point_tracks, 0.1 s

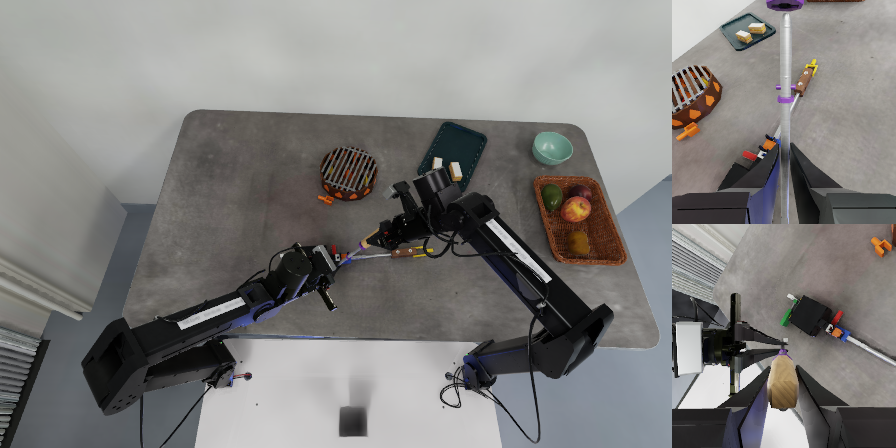R 83 35 818, -71 29 64, 60 -23 77, 20. L -1 102 902, 63 -20 75, 51 84 -20, 7. Camera 979, 2 -49 -87
0: (420.8, 223.9, 0.741)
1: (369.1, 242.5, 0.803)
2: (378.6, 237.7, 0.834)
10: (300.6, 282.0, 0.811)
11: (338.3, 271.0, 0.899)
12: (332.7, 261.5, 0.904)

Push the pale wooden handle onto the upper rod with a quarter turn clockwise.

0: (419.6, 225.4, 0.744)
1: (370.7, 242.7, 0.814)
2: (375.5, 240.2, 0.829)
10: (300.6, 281.9, 0.811)
11: (337.6, 269.8, 0.900)
12: (333.4, 262.7, 0.904)
